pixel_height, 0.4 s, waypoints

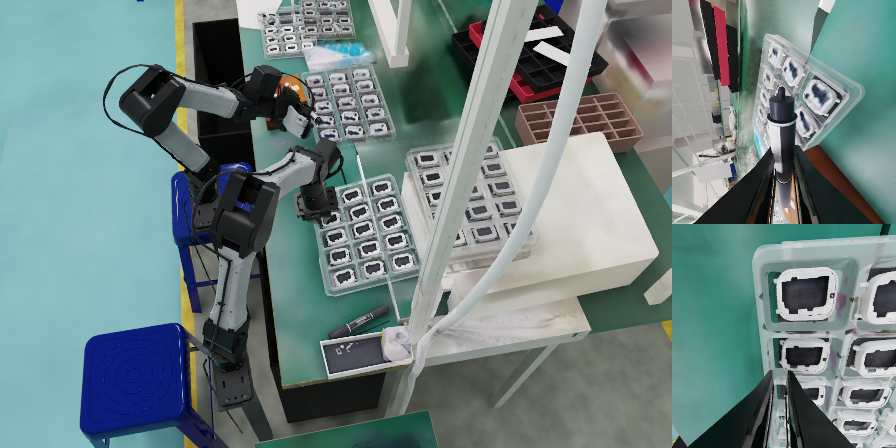R -38 1166 774, 11 99 4, 98 -12 15, 15. L -75 1101 1082, 72 56 41, -41 82 -40, 19. Camera 1204, 0 84 55, 100 0 0

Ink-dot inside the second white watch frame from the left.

R321215041502498498501 L308112103500500500481
